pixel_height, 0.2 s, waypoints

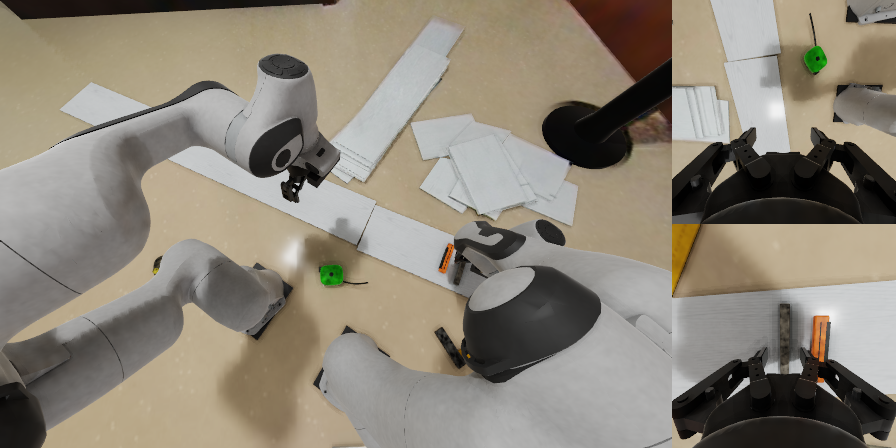R 470 791 120, -3 100 -6, -88 1 47, 51. L -86 542 297, -4 100 -5, -55 -6 -84, 85. Camera 830, 0 94 33, 100 0 0

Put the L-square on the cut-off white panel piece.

R471279086500481501504
